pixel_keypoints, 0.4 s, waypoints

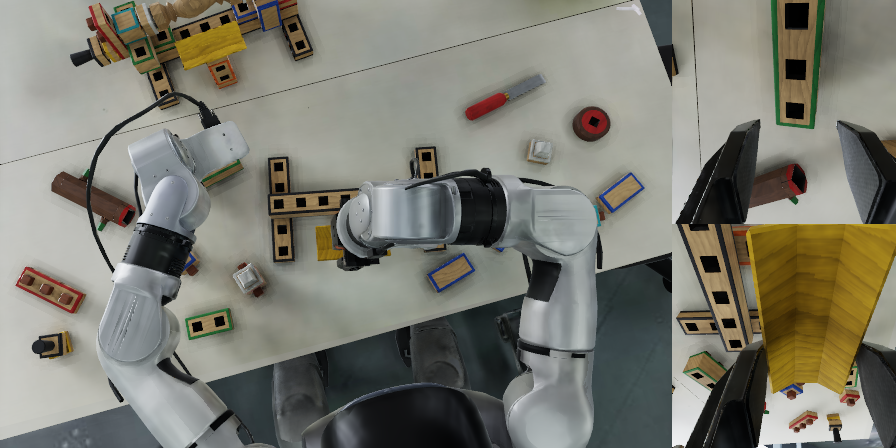R 8 23 703, -24 21 95, 7 98 -20, 43. L -200 -69 772, -9 -1 100, 46 89 5, 44. Camera 834, 0 -17 -99

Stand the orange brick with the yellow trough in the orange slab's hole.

R532493525504510515506533527 L339413500366454500346397500
